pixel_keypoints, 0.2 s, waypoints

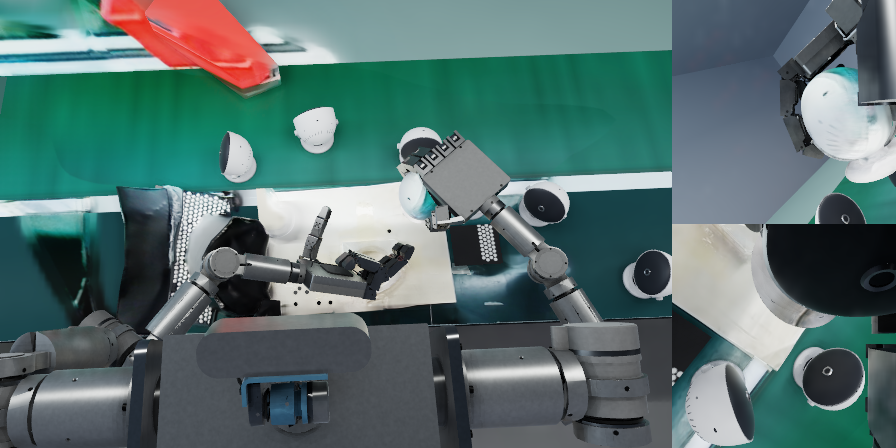R 212 -56 1111, 0 28 96, -7 96 -28, 82, tips -104 -28 156, -159 -125 146, -127 -138 150, -51 -80 42, -35 -101 42. L 37 4 1093, 27 -96 3, 92 25 -30, 157, tips -105 11 160, -196 179 122, -173 203 123, -46 83 41, -28 104 40. Camera 1296, 0 -30 -95

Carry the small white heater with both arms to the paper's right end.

R610438546597440540597497541t500501500i499499500m500500500r500500500l500500500 L480589490532525491460496491t500500500i500500500m500500500r500500500l500500500
